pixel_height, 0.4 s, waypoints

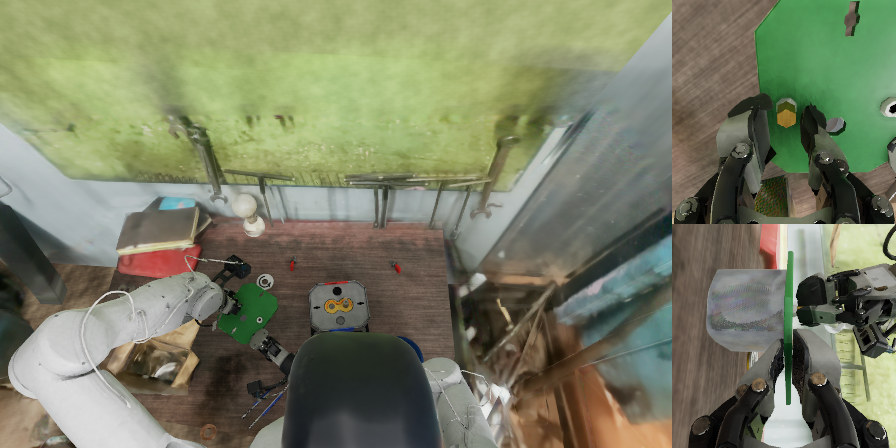R -201 1133 261, -81 3 59, -3 -100 2, 6. L -270 1112 351, 15 96 23, 84 0 -54, 22. Camera 1211, 2 87 49, 100 -2 0

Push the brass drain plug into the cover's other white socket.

R255337078499501500494 L231301127500500499499
